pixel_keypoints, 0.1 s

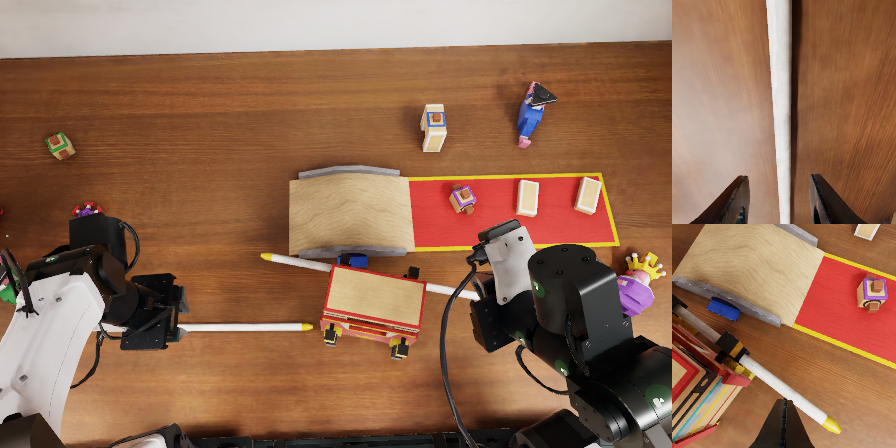R 179 72 606, -28 -27 92, 91 -39 16, 0. L -234 149 724, 26 35 90, 0 -93 37, 30. Camera 793, 0 -36 -93

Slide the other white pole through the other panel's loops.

R703650500 L307624524357621522352675520
